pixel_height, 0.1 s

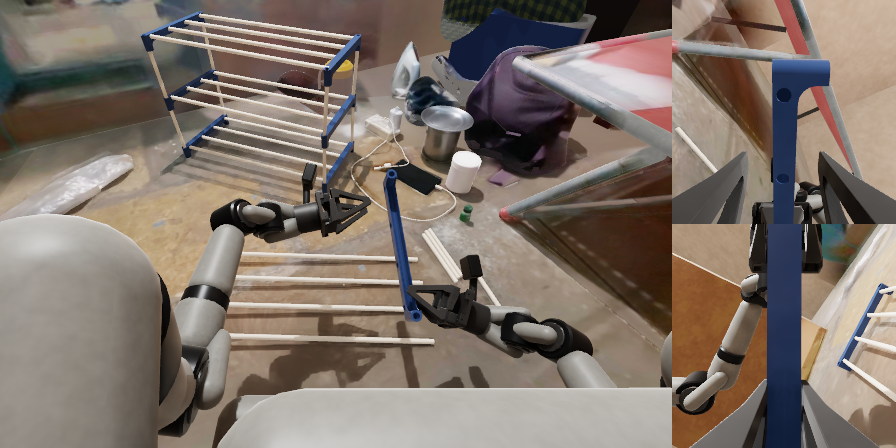R 142 526 334, -93 -20 32, -4 90 43, 20. L 56 452 485, 97 -7 23, 4 -90 -43, 44. Base. Camera 747, 0 72 69, 100 -1 0

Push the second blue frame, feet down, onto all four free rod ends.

R411292221500500500480 L364206294500499501501 B500500500
